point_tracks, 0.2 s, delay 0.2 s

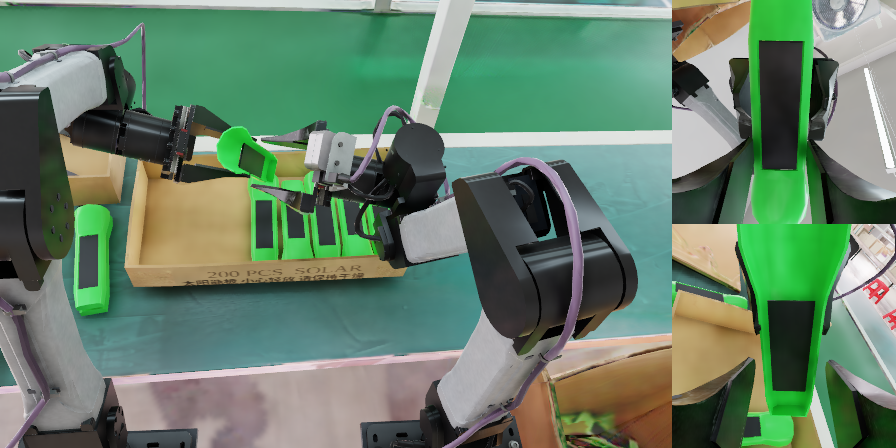R -92 -78 676, -98 -19 -7, 19 -98 3, 57. L -118 -83 651, 92 19 34, 19 -98 2, 40. Camera 718, 9 -56 -82
0: (355.4, 182.2, 0.684)
1: (259.8, 193.4, 0.675)
2: (271.0, 135.4, 0.677)
10: (141.4, 133.8, 0.610)
11: (246.5, 134.0, 0.651)
12: (237.2, 180.9, 0.650)

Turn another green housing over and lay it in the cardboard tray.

0: (375.7, 190.3, 0.680)
1: (279.3, 199.3, 0.671)
2: (292.6, 141.6, 0.680)
10: (132.0, 132.6, 0.612)
11: (235.6, 146.2, 0.657)
12: (224.8, 182.3, 0.657)
